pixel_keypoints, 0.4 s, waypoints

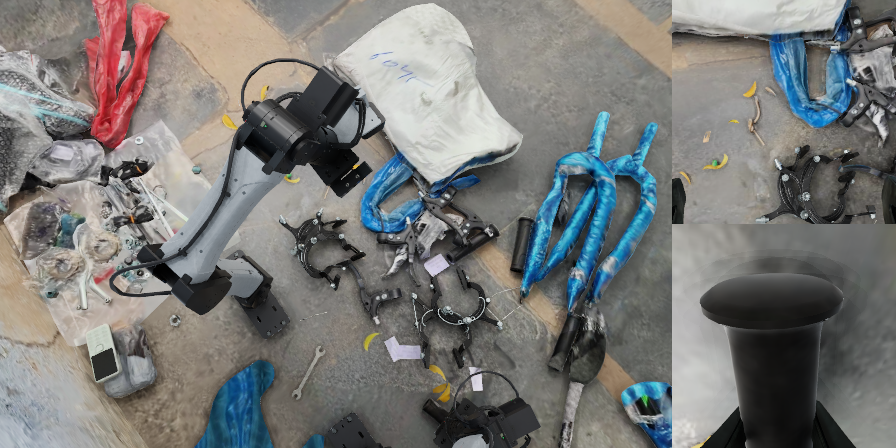R 235 407 968, -1 27 96, -63 74 -21, 28. L 10 -119 816, 35 -2 94, 59 78 -21, 98. Camera 1068, 0 -27 -96

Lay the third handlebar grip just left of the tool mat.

R631812493625777497607821492 L497416522532451525514409511
